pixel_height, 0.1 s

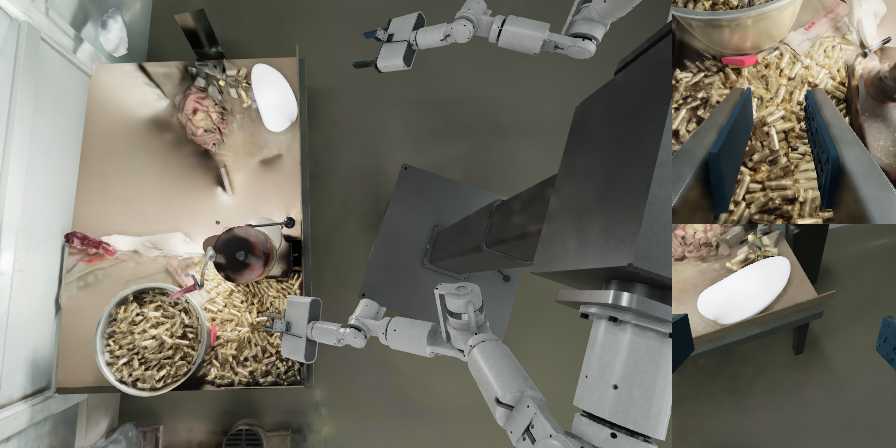R 81 1133 703, -72 65 24, 33 2 94, 94. L -193 1197 -93, -75 66 7, 10 2 99, 26. Base. Camera 1466, 0 99 15, 100 0 0

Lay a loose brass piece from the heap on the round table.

R364053319500500499500 L271324250497500499501 B500500502
